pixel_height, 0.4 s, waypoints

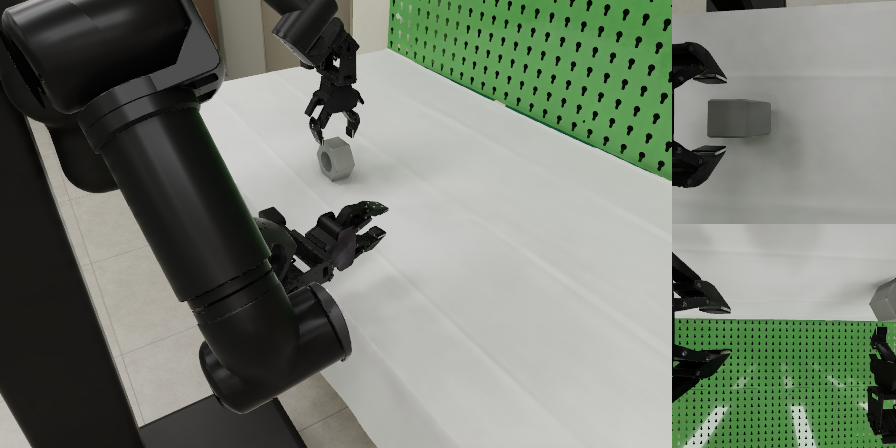R 70 526 748, 77 1 64, 1 -100 0, 41. L -4 543 1100, -1 100 0, 86 1 51, 73. Camera 645, 0 58 81, 100 0 0

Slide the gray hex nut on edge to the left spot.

R378221119500500500501 L336114160500500499501
